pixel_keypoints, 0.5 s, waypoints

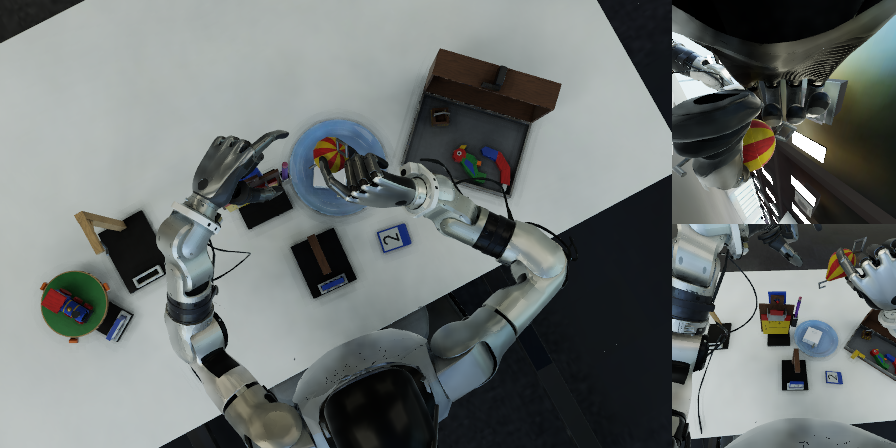R 4 -97 1030, -72 -68 15, 49 -34 80, 49, tips -9 -60 139, -10 -123 136, 5 -76 88, 19 -80 86, 30 -85 75. L -81 -81 1011, 79 -10 61, 13 -94 -32, 66, tips -9 59 138, -10 140 133, 7 79 84, 22 81 85, 36 82 77. Camera 1339, 0 -7 -100

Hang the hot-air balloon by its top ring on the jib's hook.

R553478496479407513487397474t500500500i500500500m500500500l500500500 L368417495450364495441458497t500500500i500500500l500500500
